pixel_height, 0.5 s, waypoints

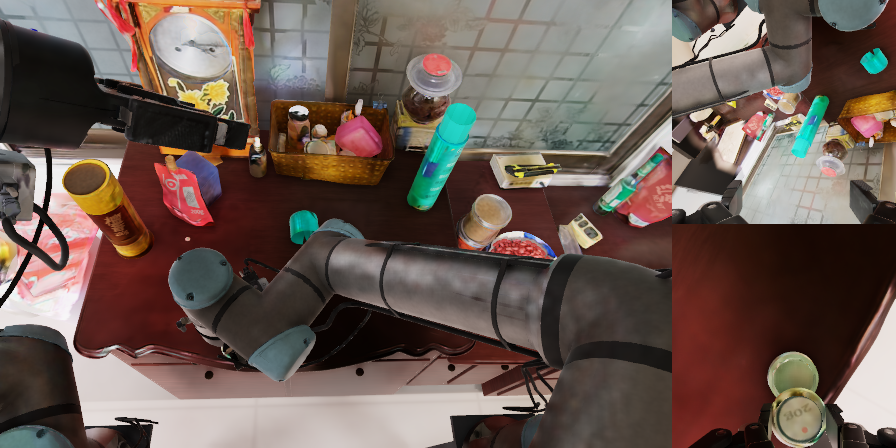R -127 805 213, 0 100 0, 53 -1 -85, 46. L -86 301 279, 71 59 39, -67 40 62, 87. Camera 959, 7 86 51, 100 -8 0

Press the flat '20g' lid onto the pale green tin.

R244337149500500500460 L218125658500500500501
